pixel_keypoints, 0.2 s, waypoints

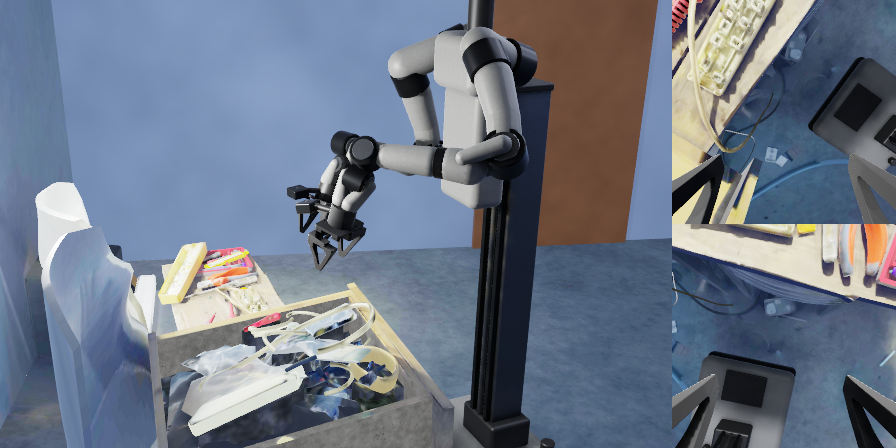R -60 25 1990, -35 93 10, -55 -29 78, 89. L -11 76 1726, -22 86 46, 55 -28 79, 89. Base. Camera 831, 0 -94 -34

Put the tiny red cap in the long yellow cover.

R493449500488524500466505500 L507481500 B510500500
